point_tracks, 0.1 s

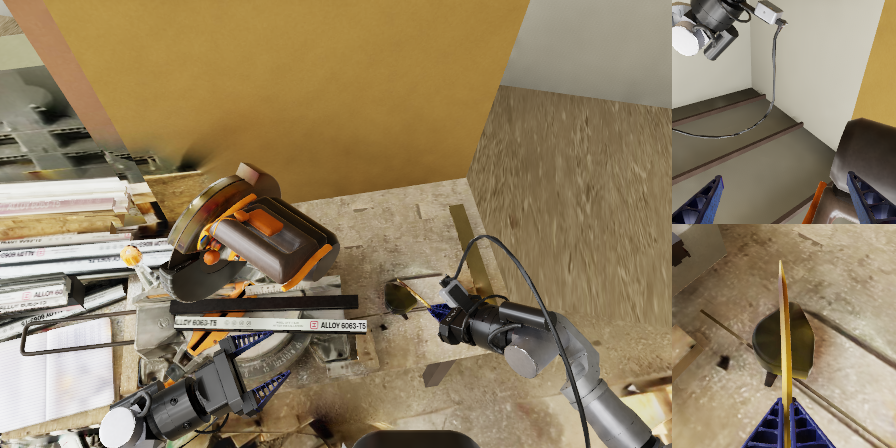R 212 188 1150, -57 -11 82, 67 -64 38, 6. L -104 231 920, 88 -46 9, -43 -73 53, 80. Camera 1196, -1 -50 -87
0: (474.2, 323.4, 1.052)
1: (428.2, 312.8, 1.145)
2: (435.3, 304.6, 1.155)
10: (216.3, 387.2, 0.910)
11: (267.2, 330.7, 0.947)
12: (288.1, 379.1, 0.894)

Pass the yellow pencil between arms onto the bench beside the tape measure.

0: (477.5, 320.0, 1.063)
1: (434.2, 309.3, 1.161)
2: (439.8, 303.2, 1.168)
10: (216.3, 387.2, 0.910)
11: (267.3, 330.7, 0.947)
12: (288.1, 379.2, 0.894)
